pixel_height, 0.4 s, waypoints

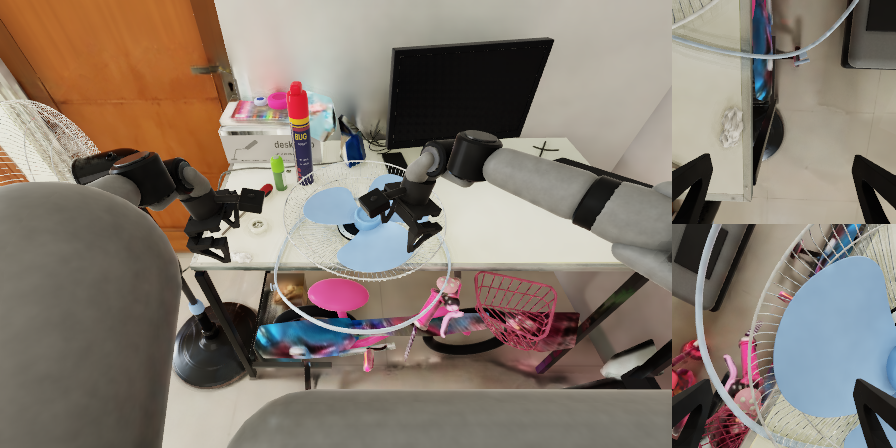R 114 499 458, -20 97 -12, -45 1 89, 89. L -227 499 443, 21 98 1, 1 1 -100, 89. Base. Camera 645, -2 72 70, 100 3 0

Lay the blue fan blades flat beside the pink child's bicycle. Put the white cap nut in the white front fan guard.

L230241146 B520501499
